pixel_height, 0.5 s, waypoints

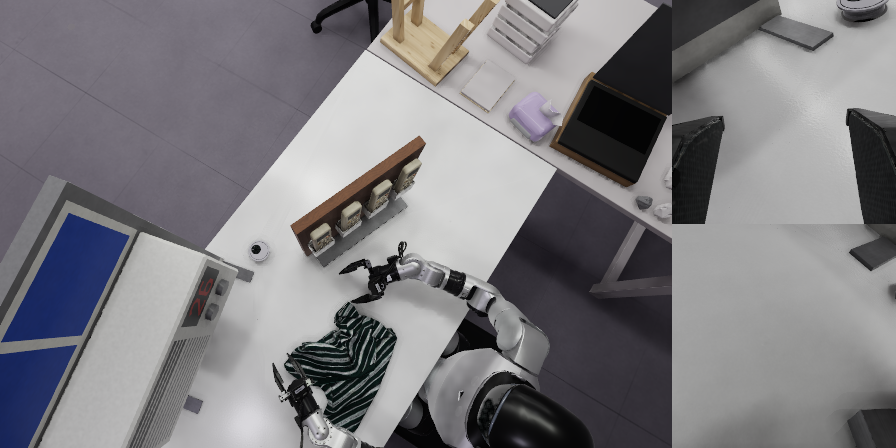R 38 1013 68, -92 29 -28, -38 -38 84, 78. L -124 973 -112, -54 22 81, 84 24 49, 34. Camera 1089, 0 97 23, 100 0 0

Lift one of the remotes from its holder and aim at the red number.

R348282131490527505500 L290356130496496507466
